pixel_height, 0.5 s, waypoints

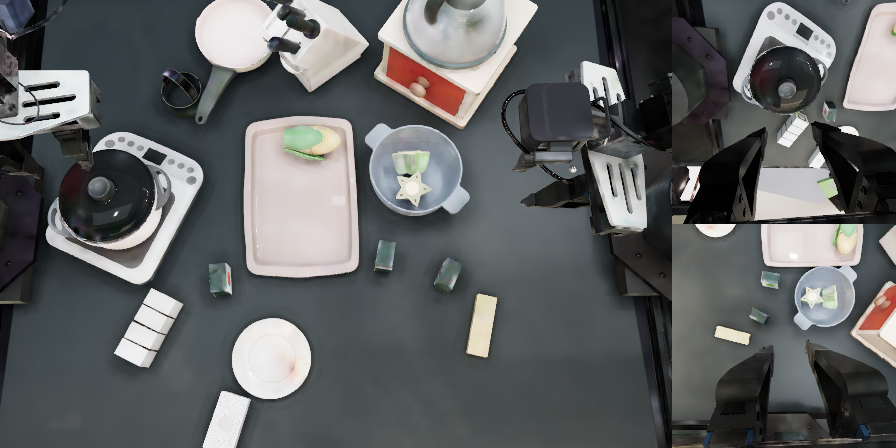R 188 575 194, -48 88 -3, -6 0 100, 29. L -284 568 214, -1 100 0, 99 1 16, 43. Camera 787, -1 97 26, 100 1 0

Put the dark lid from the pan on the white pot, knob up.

R528184212500500500501 L058162223500500499501
